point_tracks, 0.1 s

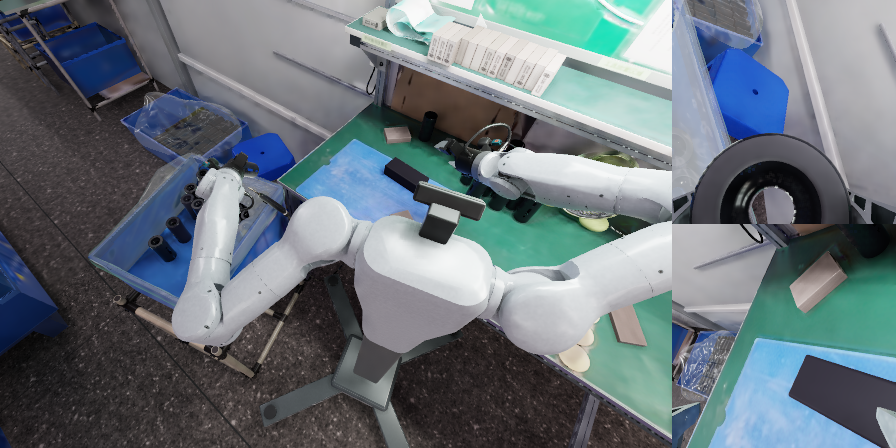R 320 -203 906, -33 -36 87, 72 50 48, 76. L -315 -181 993, -13 -39 91, 59 -77 -24, 52. Camera 860, 0 -56 -83
0: (473.9, 162.5, 0.802)
1: (435.3, 145.0, 0.883)
2: (453.2, 164.6, 0.929)
10: (232.0, 177.3, 0.883)
11: (244.3, 158.8, 0.984)
12: (232.8, 176.8, 1.001)

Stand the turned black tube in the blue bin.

0: (476.8, 161.1, 0.792)
1: (441.7, 147.6, 0.892)
2: (463.4, 168.1, 0.920)
10: (219.5, 186.0, 0.887)
11: (224.8, 172.9, 0.994)
12: (215.0, 186.4, 0.996)
